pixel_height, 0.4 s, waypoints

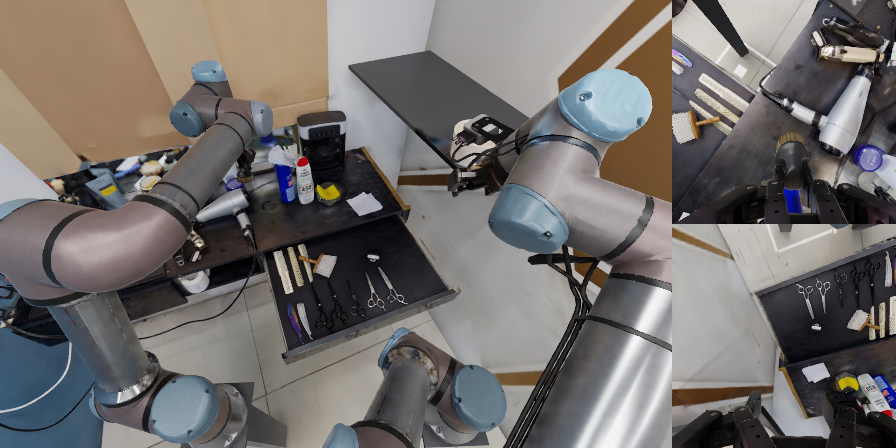R 279 425 430, 1 87 49, -100 1 0, 64. L -302 620 740, 3 100 6, -83 -1 56, 21. Camera 921, 0 78 63, 100 0 0

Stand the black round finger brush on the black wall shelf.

R471190496500500500499 L271163381493578486480
